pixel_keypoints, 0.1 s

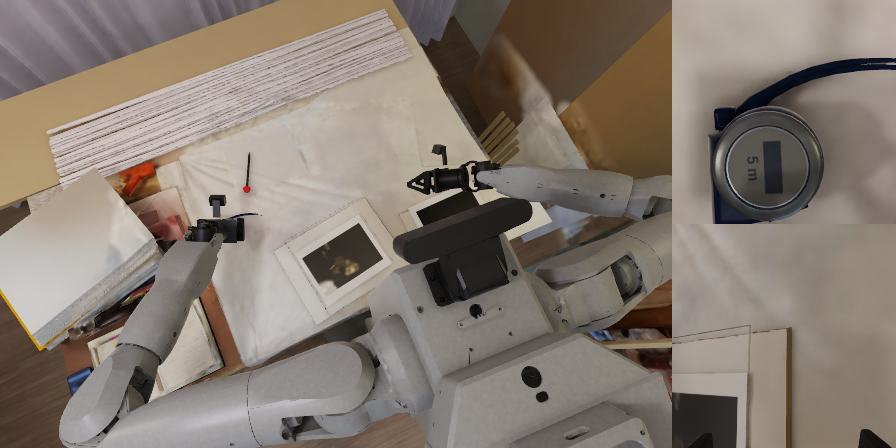R 241 -125 1169, -79 3 62, 60 -18 78, 53. L -337 10 1181, -1 -13 99, 100 1 1, 88. Camera 1228, 1 -26 -97

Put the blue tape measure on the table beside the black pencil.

R616433500572441497584437503 L379520500410511500372511501
